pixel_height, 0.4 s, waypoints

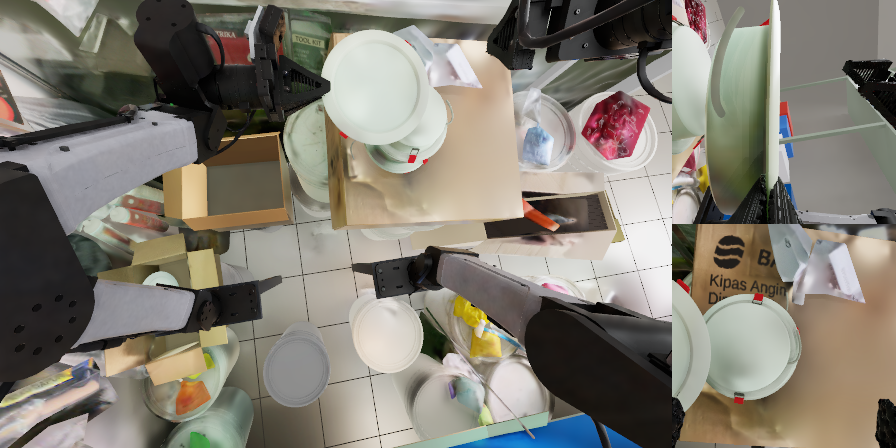R 242 226 249, -4 84 54, 99 -4 14, 94. L 7 337 259, 100 3 9, 4 -98 -21, 3. Camera 568, 8 98 16, 100 -8 0

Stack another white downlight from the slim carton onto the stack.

R536038342500500500500 L388085219497497494497
